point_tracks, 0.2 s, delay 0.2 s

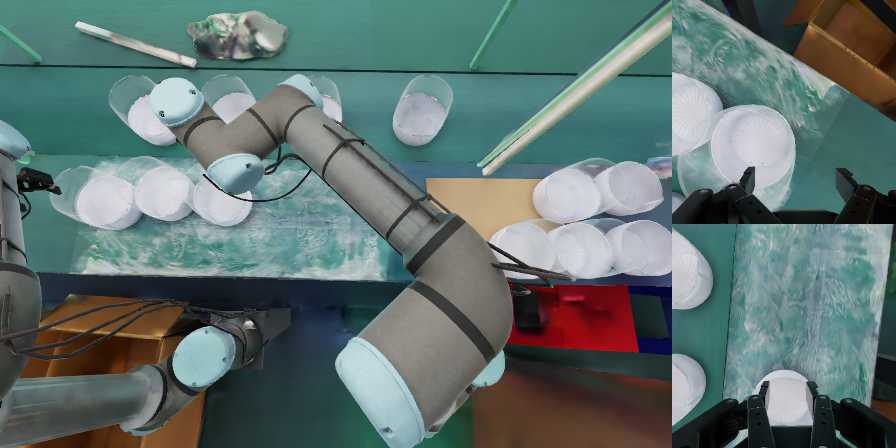R -242 -118 738, 0 23 97, 8 97 -23, 44. L -766 -63 749, 0 22 98, -87 49 -11, 88. Camera 910, 0 -23 -97
0: (223.7, 156.7, 0.621)
1: (241.6, 166.3, 0.745)
2: (241.7, 189.7, 0.731)
10: (-11.8, 183.1, 0.632)
11: (22.2, 209.7, 0.744)
12: (62.6, 189.9, 0.755)

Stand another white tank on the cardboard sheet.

0: (183.6, 192.9, 0.626)
1: (206.0, 197.0, 0.750)
2: (210.0, 219.9, 0.736)
10: (-11.7, 183.1, 0.633)
11: (22.3, 209.7, 0.744)
12: (62.6, 189.9, 0.756)
